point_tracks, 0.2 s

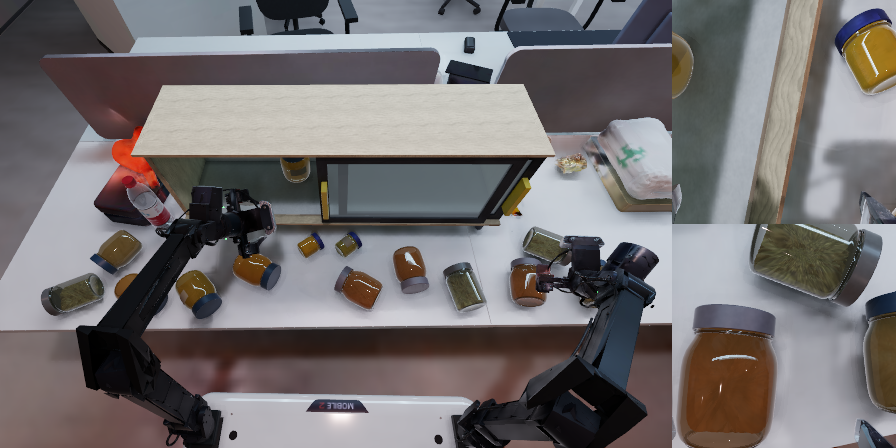R 542 128 780, 19 3 98, 98 5 -20, 88. L -200 -8 856, 44 -10 89, 18 98 2, 88. Camera 891, -1 -52 -85
0: (592.0, 285.4, 0.663)
1: (538.3, 275.8, 0.791)
2: (588.9, 279.4, 0.770)
10: (225.5, 225.6, 0.749)
11: (263.3, 241.1, 0.858)
12: (255.8, 200.5, 0.855)

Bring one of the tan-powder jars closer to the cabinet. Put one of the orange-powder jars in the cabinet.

0: (604.2, 278.7, 0.670)
1: (549.3, 276.3, 0.798)
2: (599.9, 278.9, 0.776)
10: (225.2, 237.0, 0.750)
11: (254.9, 260.5, 0.857)
12: (256.4, 219.3, 0.867)
